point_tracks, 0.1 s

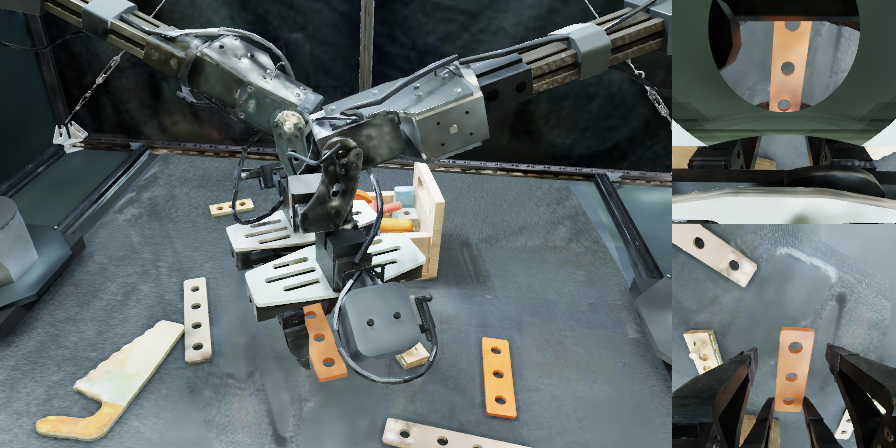R -1 121 512, 1 83 55, -93 20 -30, 52. L -30 91 589, 1 84 55, -93 21 -31, 30. Camera 480, 0 -83 -55
0: (334.4, 248.6, 0.446)
1: (369.9, 340.5, 0.523)
2: (299.2, 361.2, 0.501)
10: (304.3, 214.8, 0.523)
11: (287.1, 313.5, 0.582)
12: (330.2, 301.6, 0.597)

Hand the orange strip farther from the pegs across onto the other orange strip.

0: (334.3, 250.2, 0.447)
1: (369.2, 341.8, 0.524)
2: (299.5, 361.9, 0.503)
10: (303.9, 214.9, 0.524)
11: (292.4, 312.0, 0.584)
12: (324.5, 303.2, 0.595)
